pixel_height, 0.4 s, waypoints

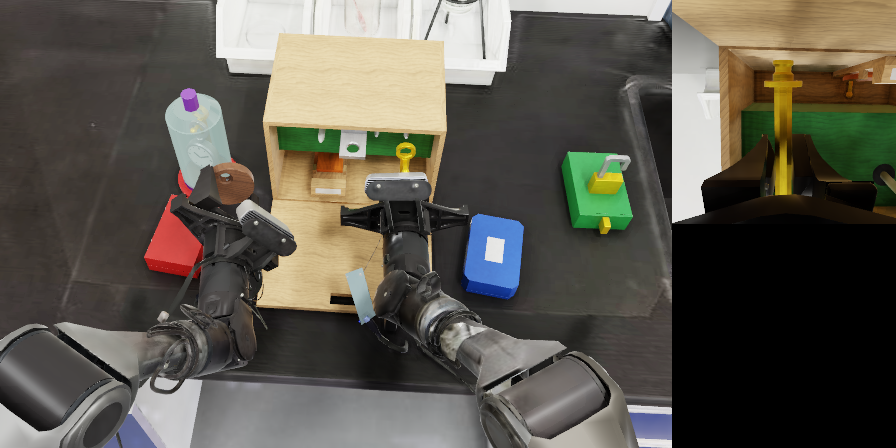R 93 732 571, 3 23 97, -100 2 3, 11. L -139 684 525, -4 5 100, -62 -79 2, 63. Camera 816, 0 82 57, 100 0 0

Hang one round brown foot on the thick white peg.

R403179092502501501489 L229188133500500500459
